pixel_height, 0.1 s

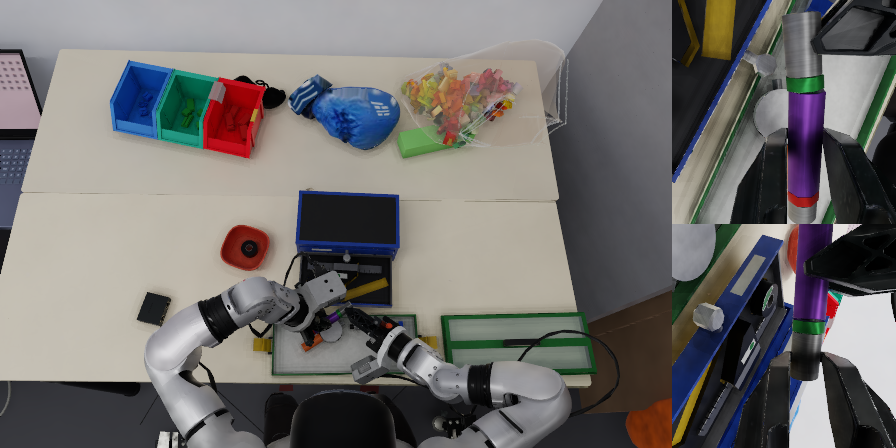R 45 915 193, -72 35 60, -40 -91 6, 14. L -3 924 181, 50 87 0, 42 -25 -87, 16. Camera 1018, 2 93 37, 100 -2 0

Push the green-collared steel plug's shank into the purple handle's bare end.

R352313103500501500513 L325321094500500500484
